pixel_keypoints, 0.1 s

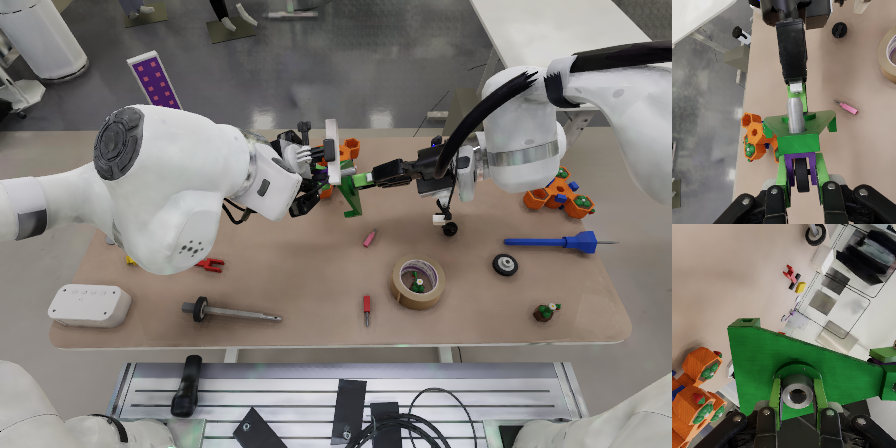R 51 -83 696, -95 18 27, -28 -4 -96, 30. L -28 -79 616, 50 -2 86, 17 98 -8, 25. Camera 721, -2 -56 -83

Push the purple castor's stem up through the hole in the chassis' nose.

R587417500527438479525436521 L440422500485442501483423499
